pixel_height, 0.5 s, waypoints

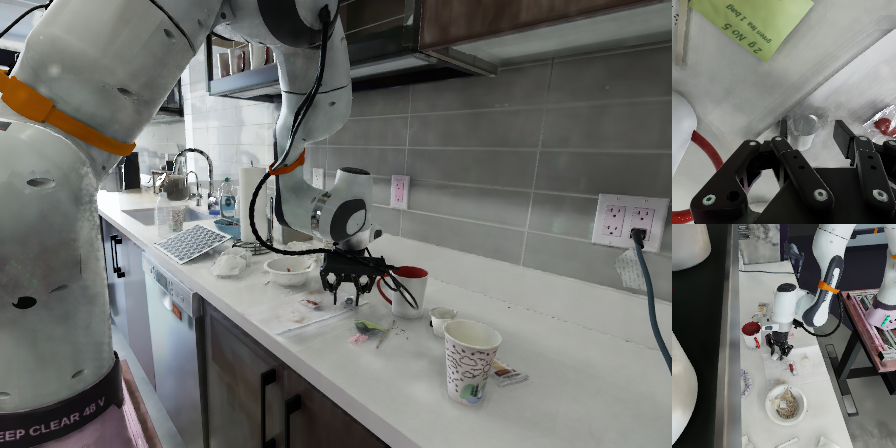R 37 372 832, -1 97 25, -100 -2 3, 51. Camera 396, 1 21 98, 100 -3 0

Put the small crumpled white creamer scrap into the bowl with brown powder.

R349303017499501498475
